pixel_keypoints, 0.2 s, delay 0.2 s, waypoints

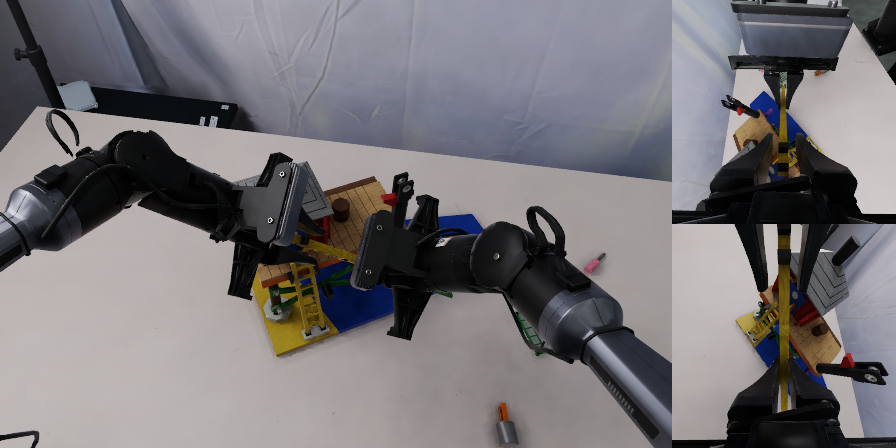R 55 53 644, -46 9 88, 24 -95 22, 9. L -33 24 607, 70 33 63, -25 94 -22, 29. Camera 734, 0 -61 -79

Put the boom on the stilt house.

R605558498542575500545551497 L386479500468557501477504499
